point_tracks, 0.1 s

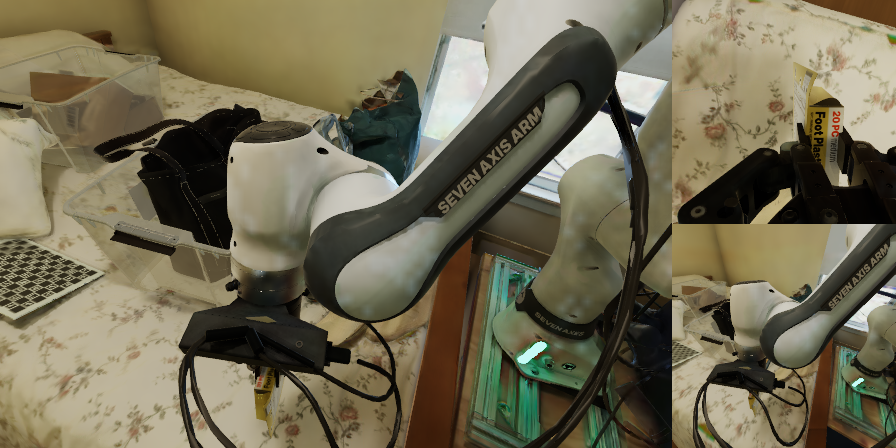R -95 212 468, -11 87 49, -99 -13 2, 22. Camera 689, 8 -76 -65
0: (270.0, 311.8, 0.410)
1: (283.5, 376.8, 0.468)
2: (254.3, 372.6, 0.469)

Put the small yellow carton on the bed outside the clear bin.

0: (273.2, 331.0, 0.436)
1: (284.0, 391.4, 0.492)
2: (256.1, 387.2, 0.492)
